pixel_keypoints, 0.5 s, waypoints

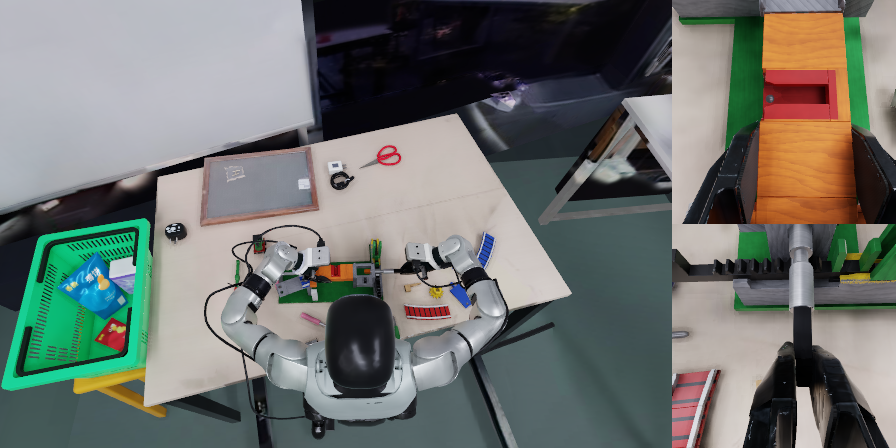R 192 130 1104, -68 40 62, -1 -84 54, 10. L -22 137 1108, 72 35 60, 2 86 -51, 44. Camera 1095, -2 -51 -86

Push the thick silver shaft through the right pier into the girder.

R599548500563574503562564498 L459554500492578510492568490
